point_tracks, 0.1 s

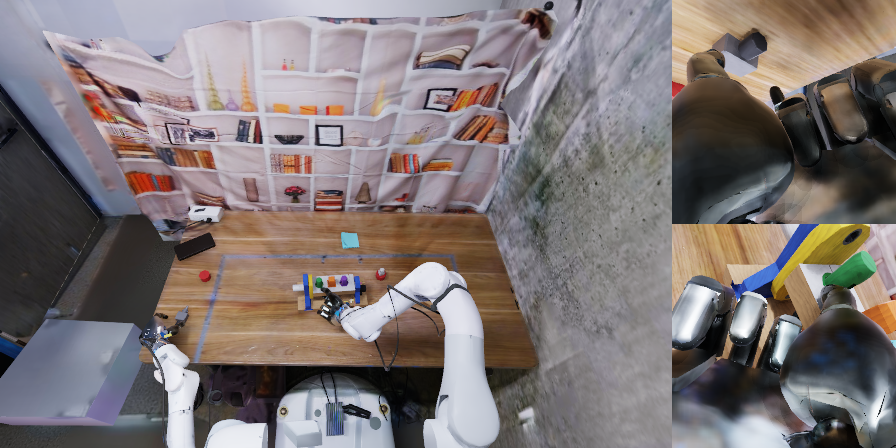R -51 264 1309, -45 -63 63, 0 -70 -71, 27, tips 43 -149 238, 44 -186 237, 36 -146 143, 59 -145 137, 72 -151 119. L -616 372 1283, 11 17 98, -97 -20 14, 57, tips -50 140 227, -49 210 224, -21 159 126, 2 160 127, 18 171 111. Camera 1289, 2 -62 -78
0: (336.9, 317.2, 1.234)
1: (323.0, 295.6, 1.326)
2: (322.7, 288.8, 1.292)
3: (0.043, -0.149, 0.238)
4: (0.044, -0.186, 0.237)
5: (0.036, -0.146, 0.143)
6: (0.059, -0.145, 0.137)
7: (0.072, -0.151, 0.119)
10: (154.0, 325.9, 1.166)
11: (164.9, 319.4, 1.289)
12: (183.3, 324.3, 1.278)
13: (-0.050, 0.140, 0.227)
14: (-0.049, 0.210, 0.224)
15: (-0.021, 0.159, 0.126)
16: (0.002, 0.160, 0.127)
17: (0.018, 0.171, 0.111)

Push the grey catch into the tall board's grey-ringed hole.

0: (336.8, 317.2, 1.233)
1: (322.9, 293.7, 1.316)
2: (322.7, 290.8, 1.302)
3: (0.043, -0.148, 0.238)
4: (0.044, -0.185, 0.237)
10: (157.4, 323.8, 1.170)
11: (167.3, 317.2, 1.293)
12: (186.4, 321.8, 1.283)
13: (-0.049, 0.141, 0.227)
14: (-0.049, 0.209, 0.224)
